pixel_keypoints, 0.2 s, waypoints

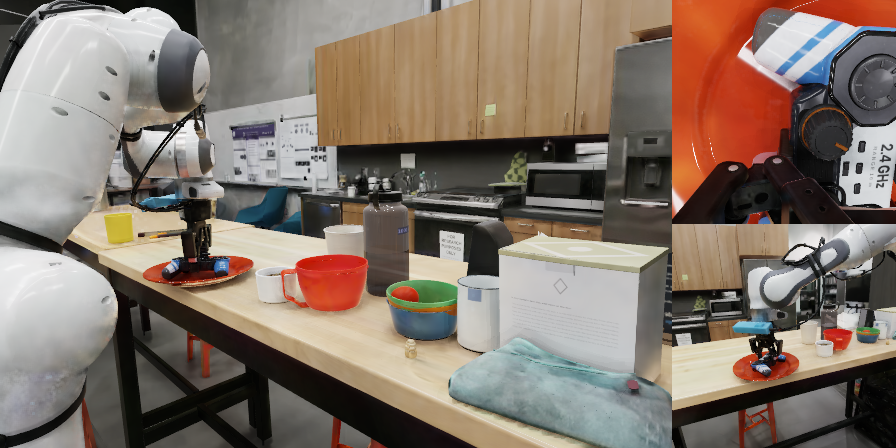R -331 102 1074, 2 99 13, 4 -13 99, 58. Camera 282, -4 -99 -15

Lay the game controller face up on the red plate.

R360490504358570497371555515
